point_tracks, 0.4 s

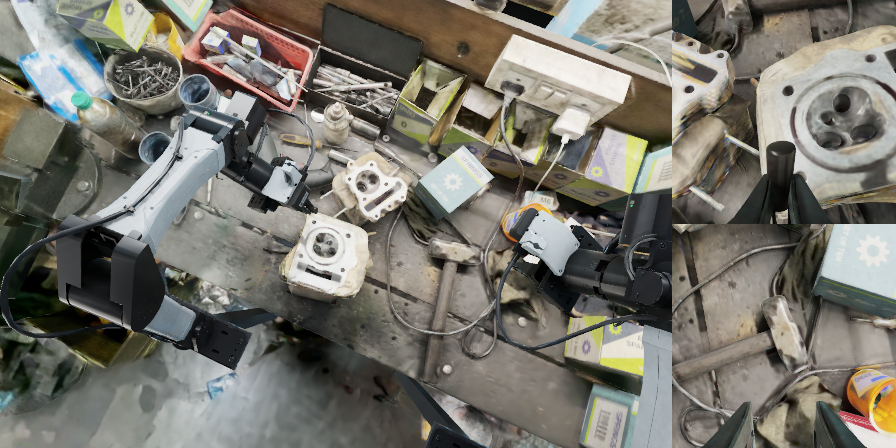R 285 52 594, -35 -10 93, 56 -82 13, 30. L -56 -32 717, 72 46 52, -44 88 -17, 10. Camera 844, 0 -18 -98
0: (599.0, 275.0, 0.482)
1: (513.8, 271.4, 0.591)
2: (530.2, 244.3, 0.597)
10: (251.4, 171.9, 0.655)
11: (301.9, 213.6, 0.714)
12: (309.2, 199.5, 0.719)

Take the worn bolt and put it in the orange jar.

0: (577.7, 292.6, 0.478)
1: (488.9, 285.8, 0.579)
2: (503.0, 257.5, 0.587)
10: (269.6, 191.6, 0.639)
11: (328.0, 229.2, 0.678)
12: (332.6, 219.0, 0.682)
